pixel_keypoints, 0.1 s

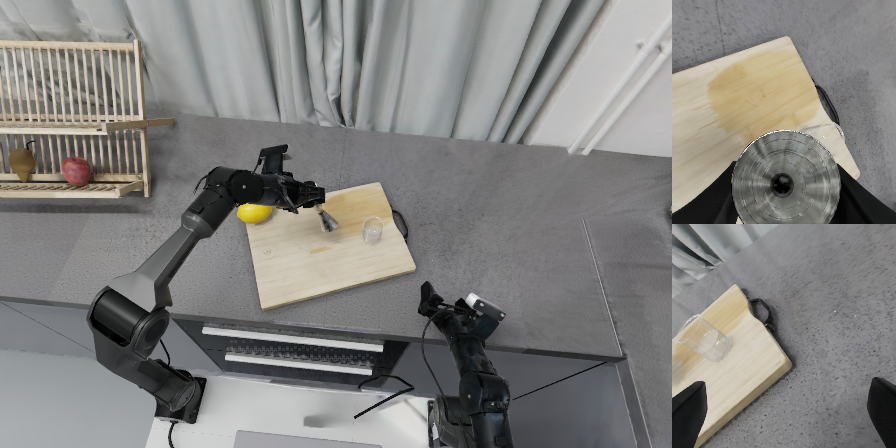R 226 151 835, -8 -56 82, 82 43 38, 93. L -53 -56 858, 57 5 82, 82 -1 -57, 44. Camera 883, 2 -53 -85

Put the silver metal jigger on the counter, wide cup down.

R625650481583568478613603491 L435452507487455497468465497
